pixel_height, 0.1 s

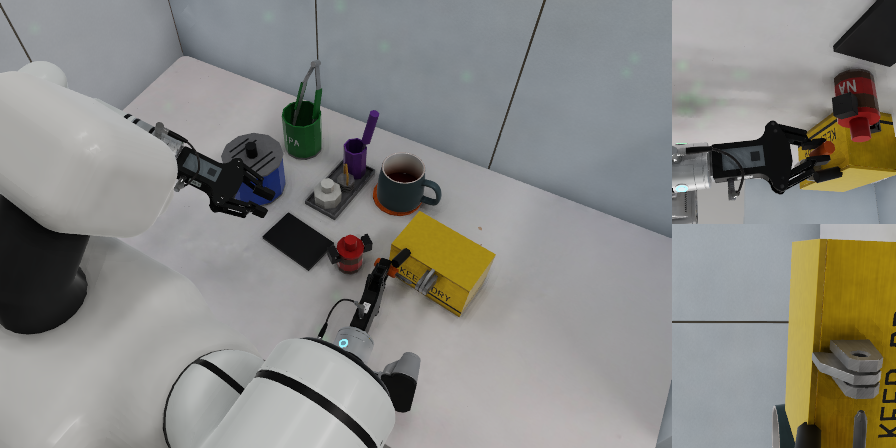R 77 766 467, 36 13 93, -3 99 -13, 16. L -110 636 503, 88 41 -24, 27 0 96, 27. Camera 835, 0 81 59, 100 0 0

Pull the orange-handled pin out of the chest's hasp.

R376279068495498501484 L262202199500500500499
